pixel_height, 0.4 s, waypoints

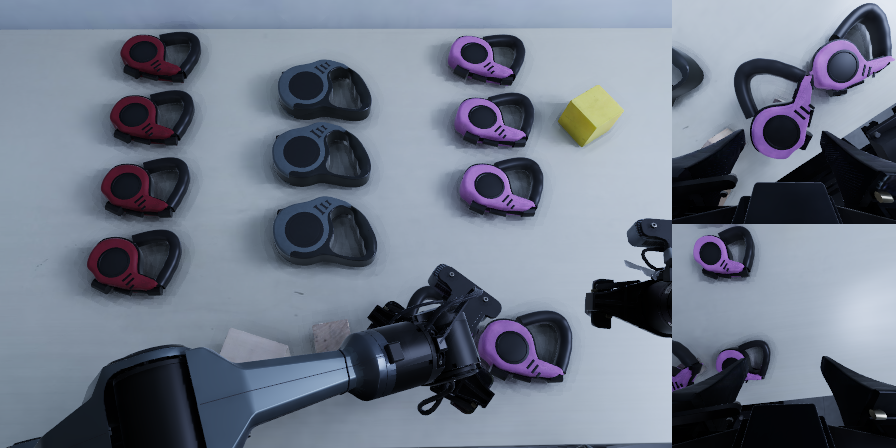R 377 721 207, 1 97 25, 100 1 -9, 99. L 127 771 154, 9 99 14, 79 2 -62, 99. Camera 851, 2 92 40, 100 -2 0

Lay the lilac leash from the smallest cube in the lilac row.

R633307130500500500501 L410315138500487499501
